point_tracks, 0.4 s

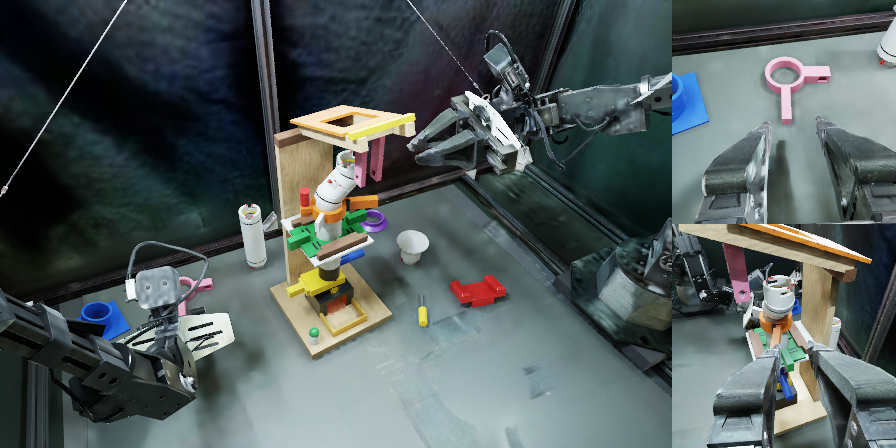R 115 -100 637, -96 27 -10, -26 -65 71, 19. L -240 144 715, -25 -22 94, 95 -23 20, 35. Camera 633, 1 -74 -67
0: (499.6, 130.2, 0.649)
1: (424.9, 159.5, 0.623)
2: (413.9, 144.1, 0.651)
10: (174.8, 354.5, 0.602)
11: (199.2, 312.1, 0.721)
12: (162.7, 321.7, 0.710)

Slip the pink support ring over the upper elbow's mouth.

0: (499.6, 130.3, 0.649)
1: (425.1, 159.7, 0.623)
2: (413.8, 143.9, 0.651)
10: (172.6, 361.5, 0.602)
11: (197.5, 320.1, 0.722)
12: (160.4, 328.4, 0.710)
